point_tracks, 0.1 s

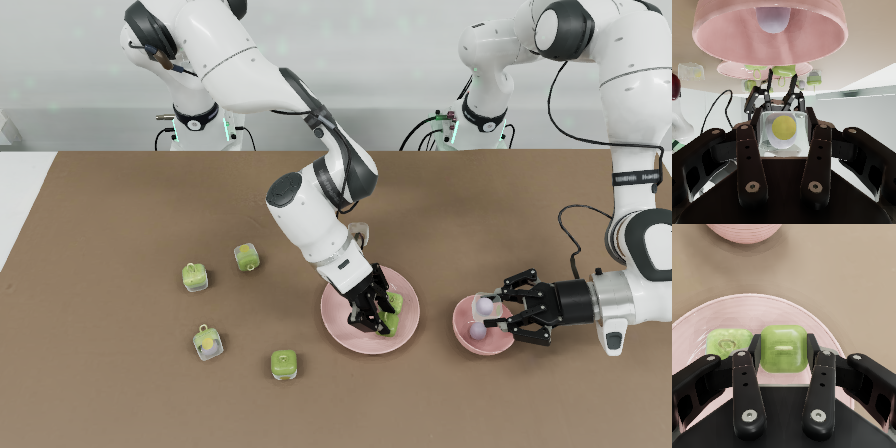R 96 185 898, 53 70 48, -30 69 -66, 45. L 273 156 833, -93 17 34, -8 78 -62, 44. Camera 880, 2 -59 -81
0: (354.2, 280.1, 0.840)
1: (389.6, 306.2, 0.920)
2: (382.0, 334.0, 0.877)
10: (561.5, 303.4, 0.792)
11: (490.7, 327.4, 0.813)
12: (486.4, 295.2, 0.852)

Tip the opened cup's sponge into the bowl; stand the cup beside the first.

0: (354.6, 283.8, 0.847)
1: (389.8, 314.5, 0.916)
2: (385.3, 331.4, 0.889)
10: (563.0, 308.9, 0.795)
11: (490.6, 322.5, 0.818)
12: (489.5, 308.5, 0.852)
